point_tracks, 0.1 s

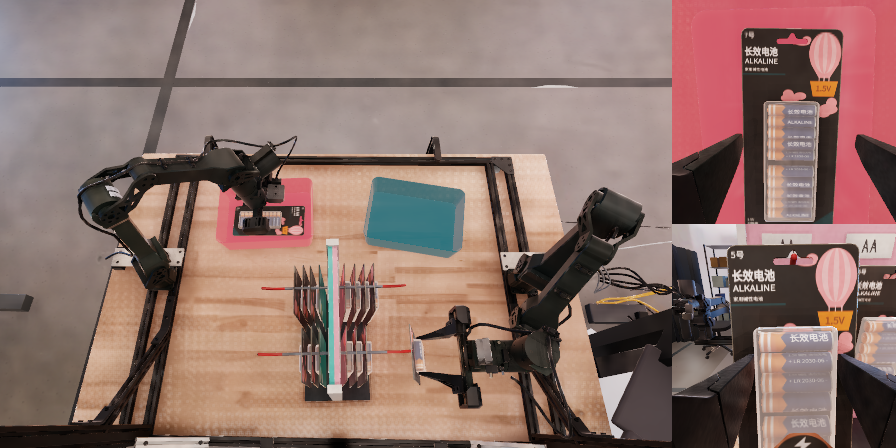R 164 246 756, -100 0 1, 0 -91 42, 56. L -183 -28 1091, 23 42 88, 1 90 -43, 79. Camera 1026, -1 -42 -91
0: (488.8, 356.2, 0.755)
1: (425.9, 377.8, 0.740)
2: (422.2, 335.3, 0.772)
10: (249.1, 191.5, 0.986)
11: (266.6, 230.1, 1.070)
12: (269.0, 197.4, 1.113)

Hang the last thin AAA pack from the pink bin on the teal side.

0: (485.6, 356.7, 0.756)
1: (421.9, 366.5, 0.750)
2: (420.3, 347.0, 0.765)
10: (251.8, 194.3, 0.997)
11: (268.4, 232.5, 1.081)
12: (271.0, 199.9, 1.124)
